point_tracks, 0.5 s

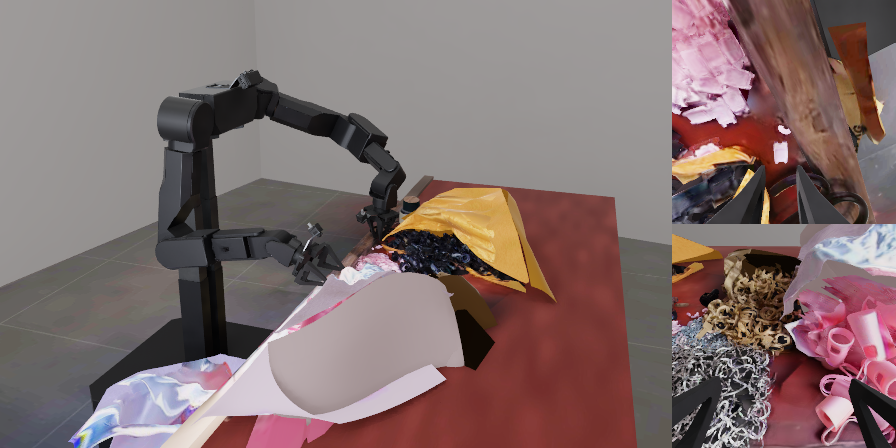R -8 132 1740, 86 48 -19, -37 32 -87, 100. L 137 39 2152, -7 91 41, -69 -34 63, 23. Camera 819, 0 -94 -34
0: (293.9, 252.3, 1.764)
1: (341.3, 266.2, 1.792)
2: (324.0, 283.7, 1.688)
10: (382.5, 201.5, 2.103)
11: (373.8, 233.6, 2.166)
12: (383.7, 238.4, 2.138)

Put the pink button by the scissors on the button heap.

10: (383.2, 207.7, 2.108)
11: (374.6, 239.3, 2.173)
12: (384.8, 244.3, 2.144)
